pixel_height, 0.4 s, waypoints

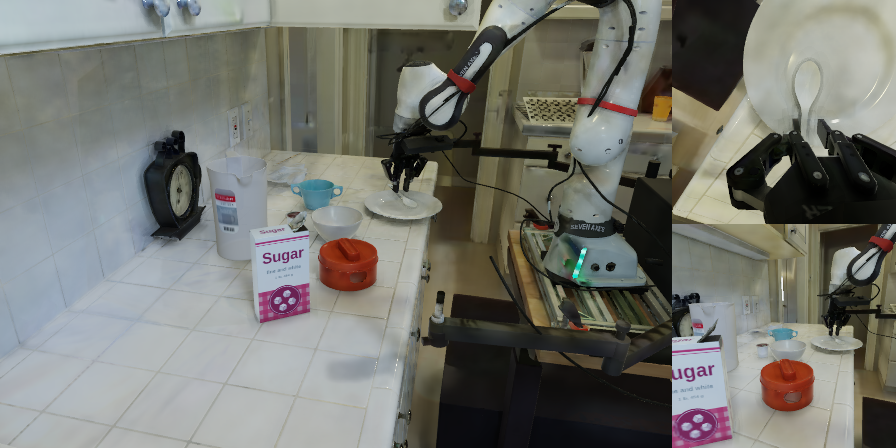R 187 478 1348, -5 99 13, -92 0 -39, 29. Camera 523, 0 40 92, 100 -1 0

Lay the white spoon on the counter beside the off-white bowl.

R402194026500500500501
